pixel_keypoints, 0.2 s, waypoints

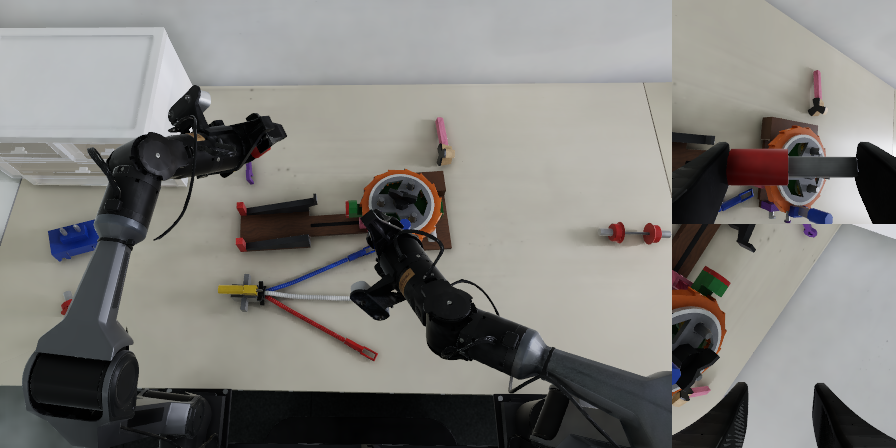R 69 3 777, -30 -52 80, -57 -58 -59, 33. L -115 -128 790, 55 -24 80, 72 -36 -60, 65. Camera 989, -4 -37 -93

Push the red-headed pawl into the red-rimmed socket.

R577573500553520501535487498 L371395500438370514420389484
